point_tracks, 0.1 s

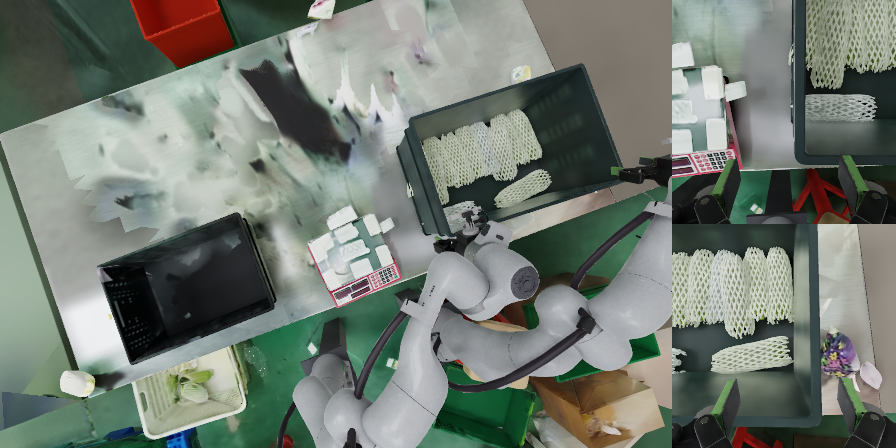R 899 -184 964, -14 -38 91, 95 -32 2, 88. L 354 30 960, -9 -27 96, 94 -34 -1, 87. Camera 1355, -1 -6 -100
0: (669.7, 173.4, 0.854)
1: (609.9, 170.1, 0.963)
2: (642.2, 159.1, 0.964)
10: (470.4, 247.0, 0.845)
11: (467.1, 227.9, 0.959)
12: (434.3, 239.7, 0.960)

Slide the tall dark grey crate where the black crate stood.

0: (673.2, 171.8, 0.850)
1: (612.9, 168.5, 0.959)
2: (645.3, 157.3, 0.961)
10: (472.5, 244.2, 0.842)
11: (467.6, 224.2, 0.956)
12: (435.0, 236.3, 0.955)
